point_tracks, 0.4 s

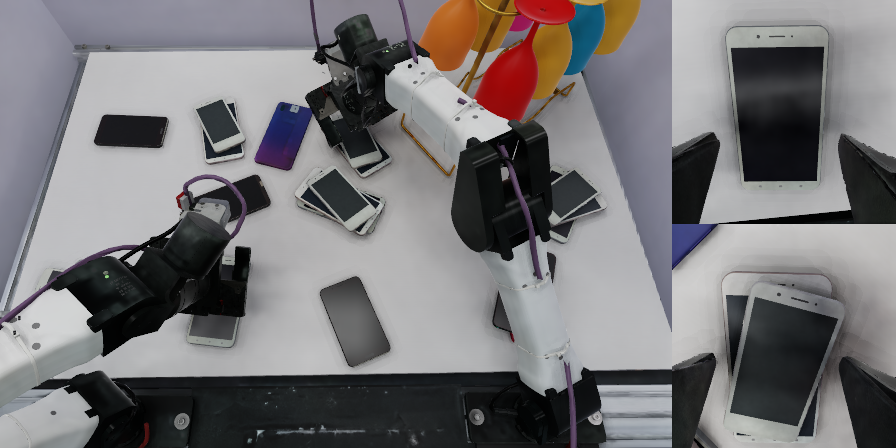R 31 -187 827, -28 1 96, 82 -52 24, 90. L -195 104 667, 5 -6 100, 99 10 -5, 89. Camera 704, 1 -42 -91
0: (374.4, 112.2, 0.712)
1: (328.5, 141.3, 0.814)
2: (374.4, 115.4, 0.840)
10: (179.9, 310.9, 0.548)
11: (246.2, 294.2, 0.665)
12: (178.0, 286.7, 0.670)

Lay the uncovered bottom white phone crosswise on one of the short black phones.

0: (377.8, 96.1, 0.660)
1: (328.5, 131.3, 0.761)
2: (376.6, 103.6, 0.789)
10: (182.6, 312.9, 0.558)
11: (247.3, 296.8, 0.676)
12: (179.7, 288.6, 0.680)
